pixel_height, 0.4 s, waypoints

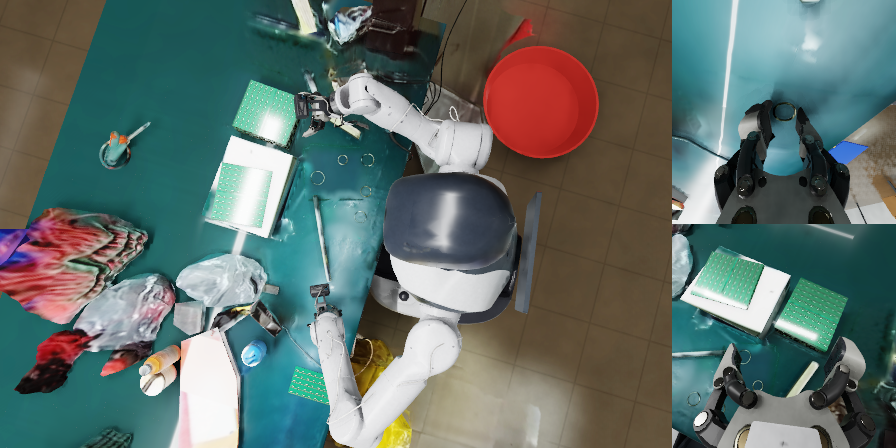R -121 1255 439, -80 60 -8, -11 -2 99, 121. L -33 1492 -217, -2 99 13, 99 0 17, 29. Camera 1505, 0 100 7, 100 0 0

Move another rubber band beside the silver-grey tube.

R306120240504491495448 L329307041500500500497
